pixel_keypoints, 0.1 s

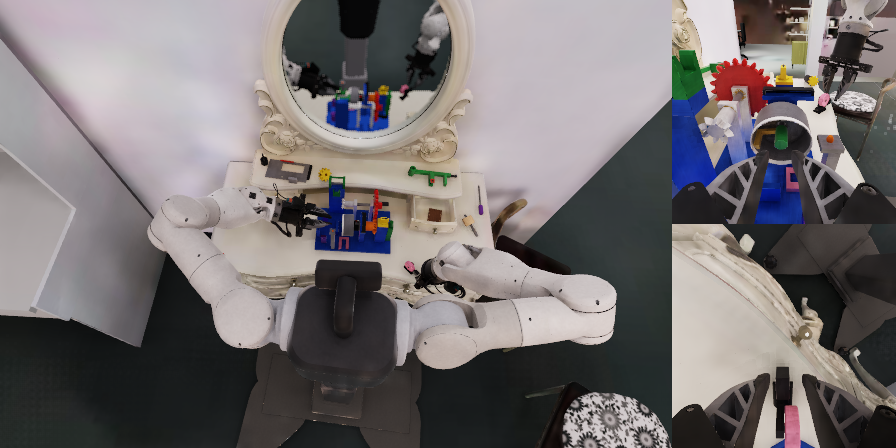R 276 163 1275, -17 27 95, -77 57 -30, 31. L -30 -12 1278, 94 21 28, -5 88 -48, 20. Camera 1242, 1 -47 -88

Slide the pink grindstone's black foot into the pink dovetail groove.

R600566504591567505578584503 L455483500491501502491489498
